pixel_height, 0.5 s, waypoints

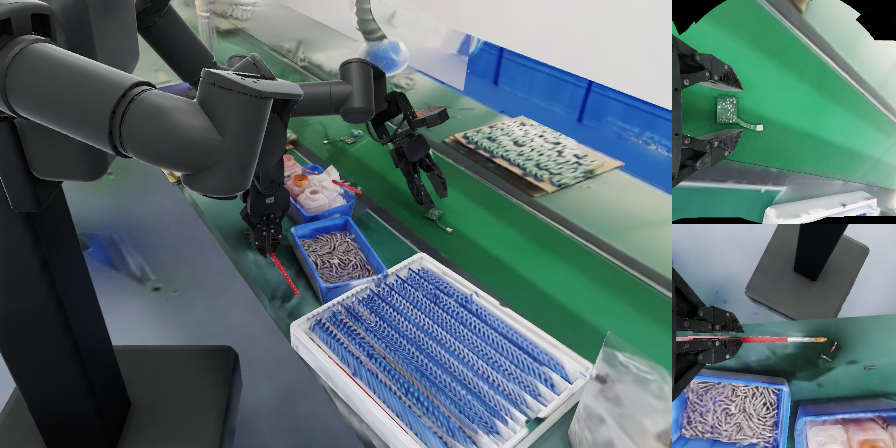R -122 651 845, -5 99 9, 89 0 46, 8. L 241 696 1086, 49 79 -37, -60 0 -80, 57. Camera 736, 1 58 82, 100 -1 0

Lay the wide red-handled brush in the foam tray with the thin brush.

R317303096495487497492 L437201040500500500501
